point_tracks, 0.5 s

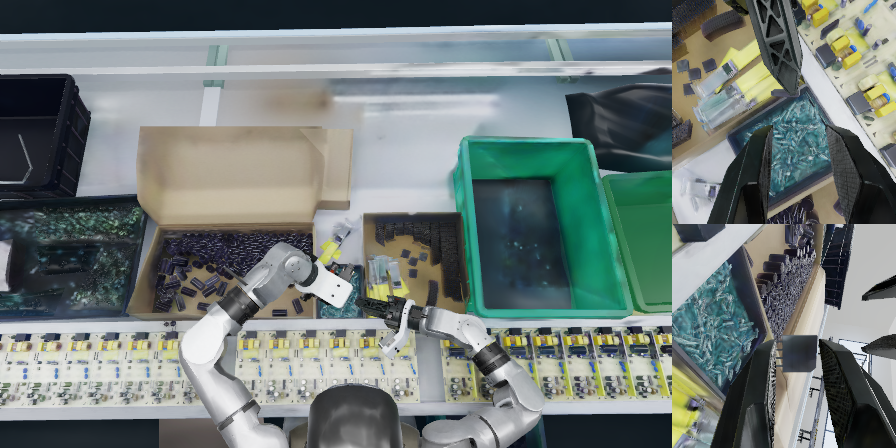R 55 172 882, -90 -14 42, -31 -47 -83, 23. L 10 146 845, 56 45 69, -50 85 -15, 30. Camera 1006, -1 -39 -92
0: (417.3, 318.4, 0.832)
1: (364.4, 308.1, 0.900)
2: (359.3, 301.9, 0.865)
10: (304.9, 273.8, 0.762)
11: (334.8, 306.6, 0.841)
12: (347.1, 284.9, 0.849)

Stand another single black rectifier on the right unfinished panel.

0: (413.9, 318.1, 0.826)
1: (360.8, 309.1, 0.893)
2: (355.1, 305.7, 0.860)
10: (304.0, 274.0, 0.763)
11: (334.2, 306.9, 0.842)
12: (346.1, 285.4, 0.850)
